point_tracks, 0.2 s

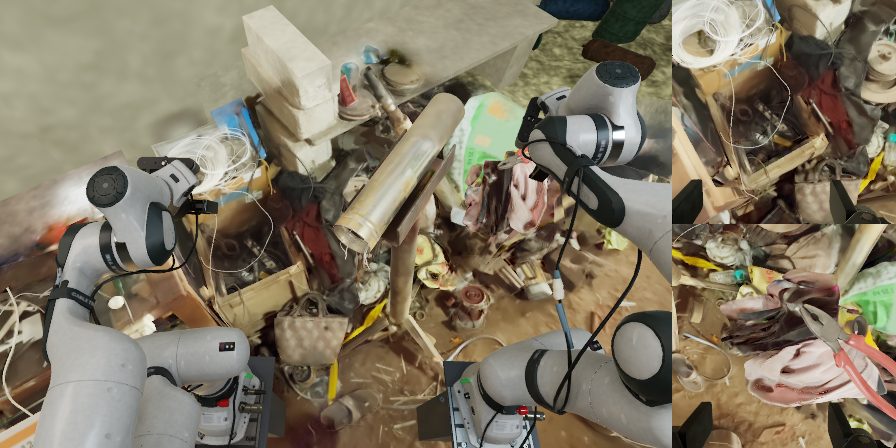R 521 -156 993, 10 29 95, 41 -88 23, 83. L -353 -36 955, 3 6 100, 100 3 -3, 89. Camera 1195, 0 -51 -86
0: (558.3, 140.7, 0.879)
1: (531.7, 180.9, 0.981)
2: (543.0, 147.3, 1.005)
10: (172.5, 204.2, 0.836)
11: (216.1, 210.3, 0.954)
12: (172.8, 209.0, 0.957)

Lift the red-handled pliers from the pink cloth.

0: (556.1, 126.8, 0.894)
1: (539.2, 169.9, 0.989)
2: (539.9, 137.3, 1.020)
